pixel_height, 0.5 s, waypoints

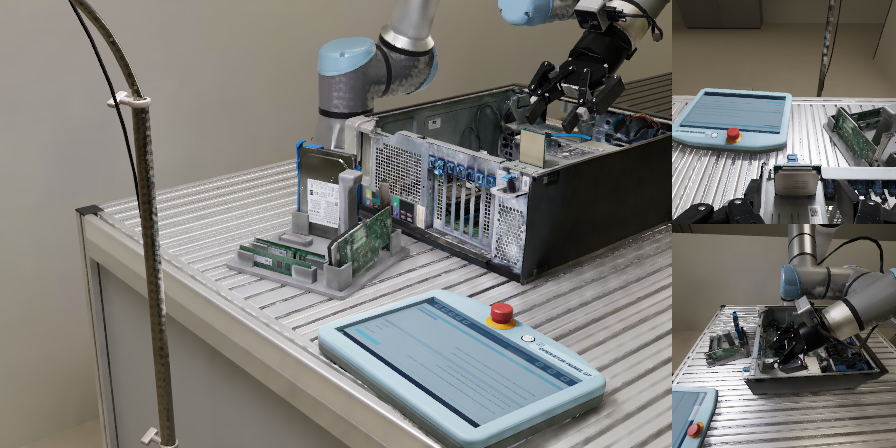R 313 337 1269, -60 62 -50, -63 0 77, 63. Camera 567, 0 37 93, 100 0 0

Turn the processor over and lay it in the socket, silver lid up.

R553135208474500533499
